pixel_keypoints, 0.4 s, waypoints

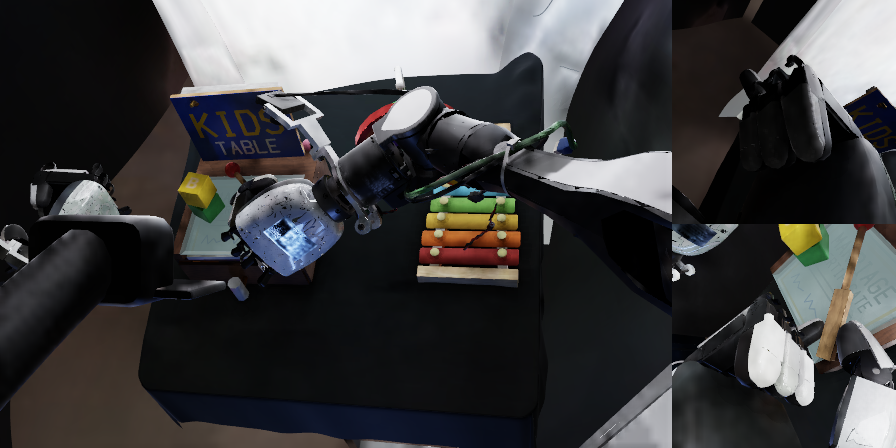R -71 -7 804, -21 1 98, 78 -60 17, 13, tips 14 87 73, 13 48 76, 17 73 10, 36 72 1, 51 71 -11. L -361 -23 836, -44 1 90, 62 -72 31, 72, tips 37 -119 76, 34 -21 80, 22 -73 14, 35 -72 0, 48 -70 -14. Camera 724, -22 -55 -80

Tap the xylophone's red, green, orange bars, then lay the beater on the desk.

R455494504423518501458478506t499506502i500495502 L215466500239431501179516499t500501500i500499500
